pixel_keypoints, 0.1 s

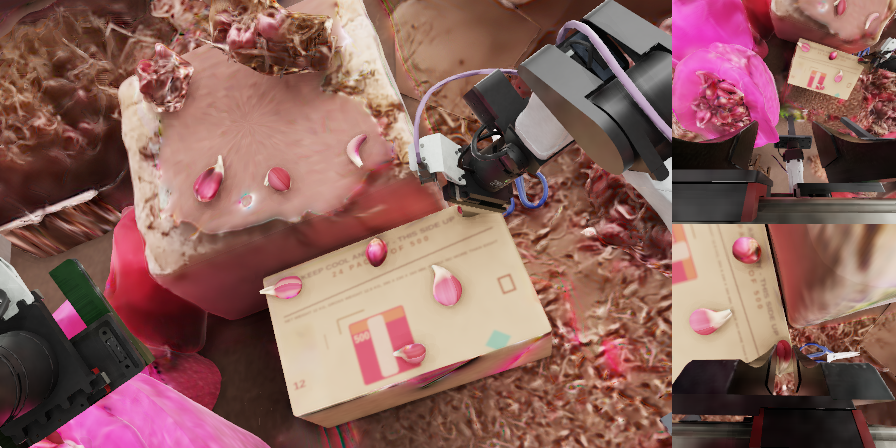R 194 -31 1011, -47 37 80, -3 -91 40, 24. L -204 134 577, 4 -1 100, 82 -57 -4, 87. Camera 1114, -31 -38 -87

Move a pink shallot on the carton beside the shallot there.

R685401450629473457625438454 L193798500
